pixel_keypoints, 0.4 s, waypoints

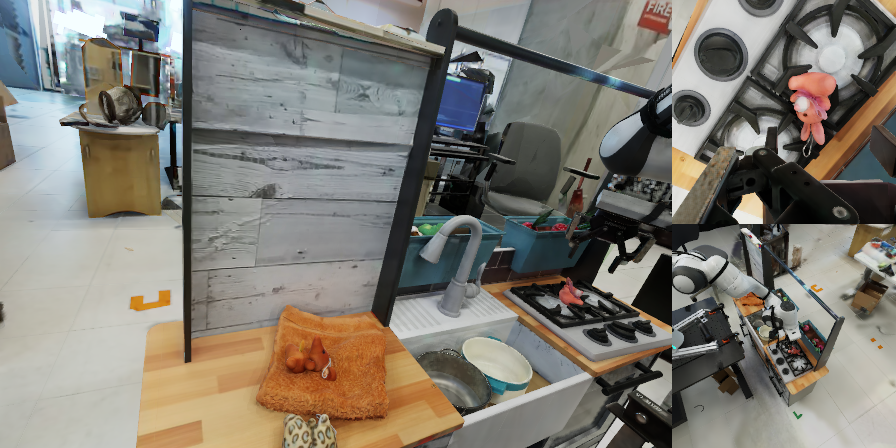R 573 88 738, -15 87 46, -81 -37 45, 75. Camera 497, 16 -92 -37

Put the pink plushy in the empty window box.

R778495508772577510727552505
